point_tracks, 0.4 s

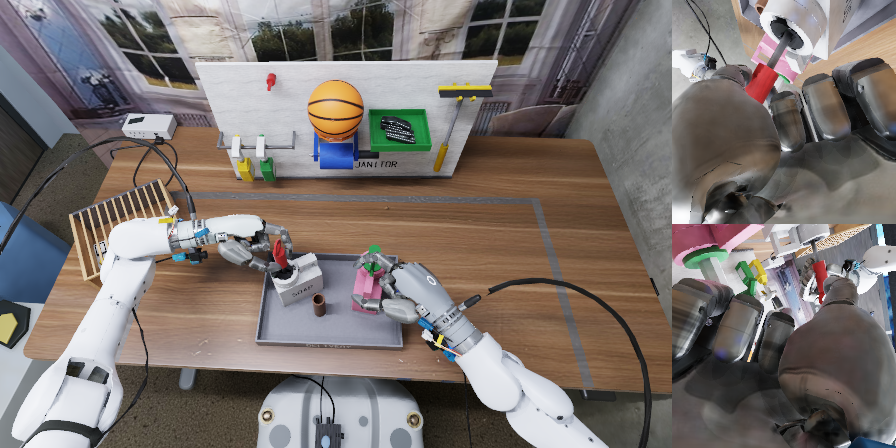R 44 110 700, -83 8 55, -8 97 -25, 47, tips -61 -131 236, -57 -187 238, -27 -138 139, -6 -140 136, 14 -147 129. L -108 76 748, 68 71 21, 57 -68 45, 18, tips -58 142 235, -58 172 237, -27 136 142, -7 138 139, 12 145 130. Camera 853, -1 -52 -85
0: (419.9, 282.7, 0.635)
1: (360.3, 264.4, 0.709)
2: (358.1, 300.0, 0.692)
3: (-0.061, -0.131, 0.236)
4: (-0.057, -0.187, 0.238)
5: (-0.027, -0.138, 0.139)
6: (-0.006, -0.140, 0.136)
7: (0.014, -0.147, 0.129)
10: (239.4, 219.7, 0.722)
11: (288.7, 255.0, 0.756)
12: (276.7, 268.7, 0.739)
13: (-0.058, 0.142, 0.235)
14: (-0.058, 0.172, 0.237)
15: (-0.027, 0.136, 0.142)
16: (-0.007, 0.138, 0.139)
17: (0.012, 0.145, 0.130)

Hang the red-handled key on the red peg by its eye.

0: (419.9, 282.7, 0.635)
1: (360.3, 263.7, 0.709)
2: (358.1, 300.6, 0.692)
10: (235.8, 213.8, 0.698)
11: (284.2, 253.6, 0.728)
12: (277.6, 261.0, 0.720)
14: (-0.058, 0.171, 0.236)
